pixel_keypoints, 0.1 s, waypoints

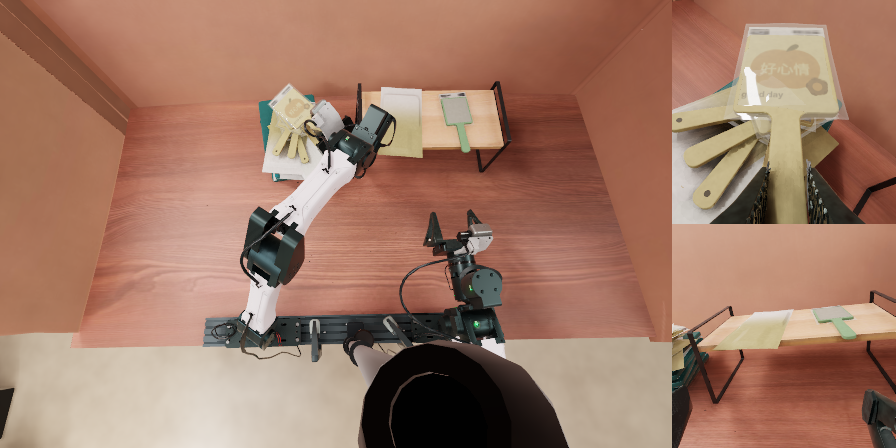R 272 -18 722, -8 -95 29, 99 -5 13, 91. L -39 -241 786, -54 -52 67, 71 -70 3, 23. Camera 900, -2 -31 -95

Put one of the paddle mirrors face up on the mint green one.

R598515493561446451587448538 L492452445491390422485397440
